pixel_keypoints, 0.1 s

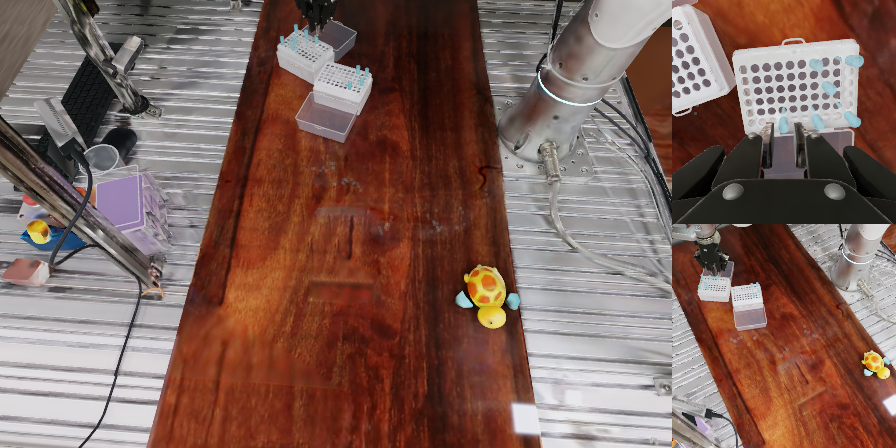R -47 -458 895, 1 45 89, -74 -59 31, 16. Camera 691, 0 -45 -89

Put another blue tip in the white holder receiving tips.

R478136498488214497473202499
